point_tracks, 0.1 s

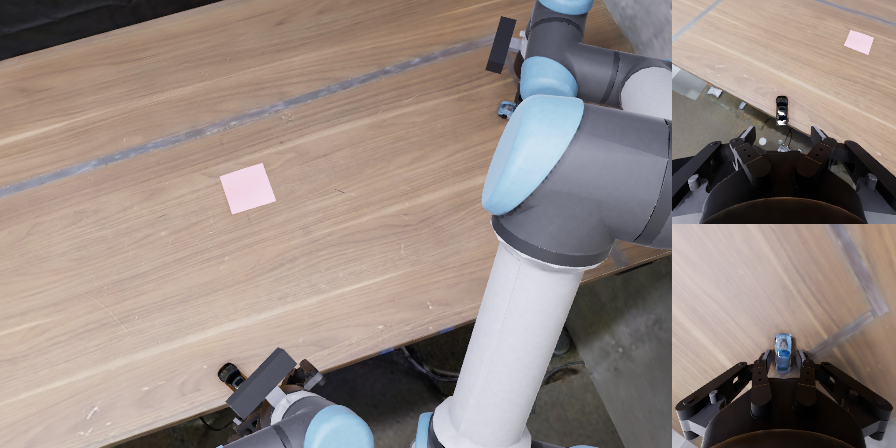R 320 -203 1307, 0 42 91, 31 -86 40, 40. L -100 244 1051, -37 4 93, 68 -67 30, 85. Camera 1135, 0 -41 -91
0: (538.2, 64.4, 1.198)
1: (517.4, 120.6, 1.295)
2: (524.7, 92.8, 1.319)
10: (290.8, 416.0, 0.940)
11: (290.1, 371.9, 1.067)
12: (237.0, 427.9, 1.036)

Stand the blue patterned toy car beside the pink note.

0: (536.8, 65.4, 1.199)
1: (516.2, 121.6, 1.296)
2: (523.4, 93.8, 1.320)
10: (290.9, 416.0, 0.940)
11: (290.3, 371.8, 1.067)
12: (237.2, 427.8, 1.036)
